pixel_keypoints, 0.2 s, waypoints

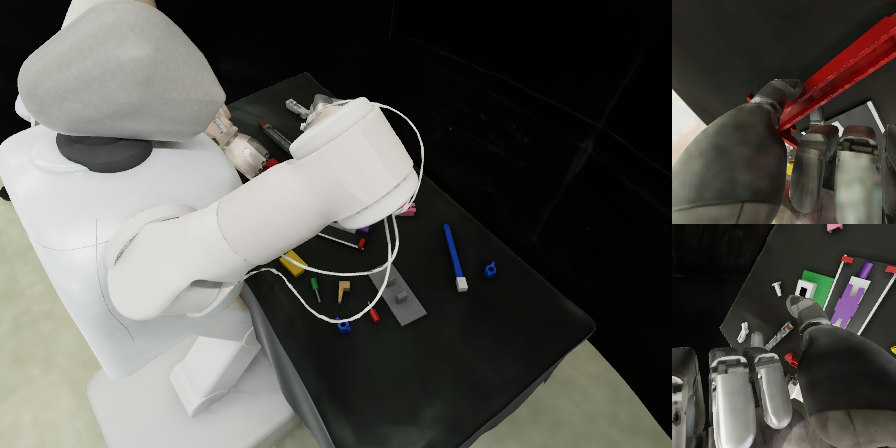R 19 -200 1006, 54 -7 84, 60 73 -33, 49, tips -52 -68 201, -47 -126 200, -22 -78 97, -3 -80 91, 16 -85 80. L -219 -104 1233, 8 45 89, 95 24 -21, 20, tips -41 82 194, -41 112 195, -25 78 97, -3 80 93, 15 86 83. Camera 950, -1 -61 -79

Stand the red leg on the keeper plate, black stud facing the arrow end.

R477357500498350501519383499t500500500i500500500 L418385501435425502427423500
